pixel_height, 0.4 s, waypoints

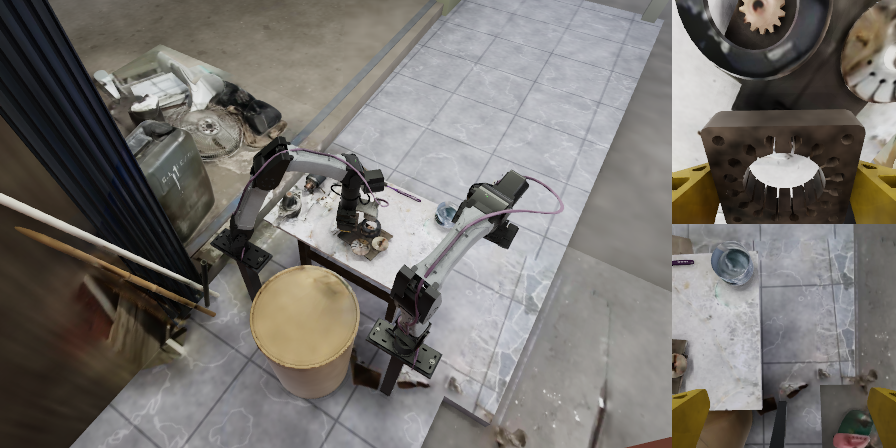R 383 851 607, 25 88 39, 84 1 -55, 94. L 40 1095 819, -3 100 -1, -15 -1 -99, 69. Camera 1172, 0 81 59, 100 0 0

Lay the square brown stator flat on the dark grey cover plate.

R471228292498487513487 L347223059500500500486
